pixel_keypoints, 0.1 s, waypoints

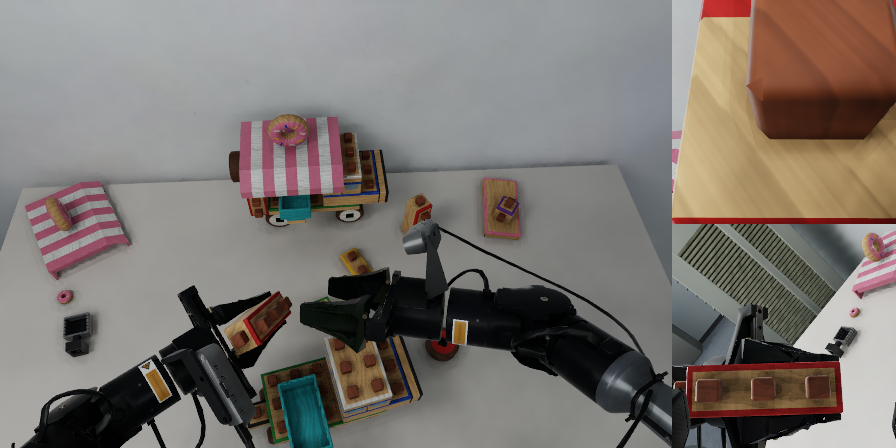R -10 83 564, -96 -8 27, 28 -17 94, 87. L -82 106 610, 77 -45 45, 49 87 4, 31. Camera 800, 0 -54 -84

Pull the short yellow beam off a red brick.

R594644495469655483497605495 L343717499438644499429621501
